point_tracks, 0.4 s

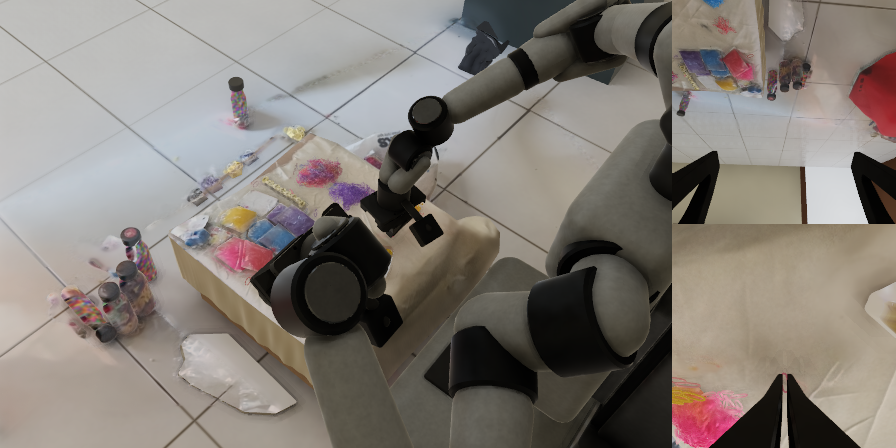R 102 13 1147, 1 63 78, -81 46 -36, 3. L -48 55 716, -42 23 88, -64 61 -47, 89. Camera 921, 0 -63 -78
0: (394.3, 187.3, 1.054)
1: (395.2, 227.9, 1.151)
2: (385.7, 233.6, 1.143)
10: (338.3, 251.4, 0.611)
11: (261.6, 302.6, 0.691)
12: (325.1, 242.1, 0.742)

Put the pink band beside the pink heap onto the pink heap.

0: (407.4, 148.7, 1.077)
1: (405.3, 191.8, 1.175)
2: (396.9, 196.6, 1.167)
10: (338.3, 251.4, 0.611)
11: (261.6, 302.5, 0.691)
12: (325.0, 242.1, 0.742)
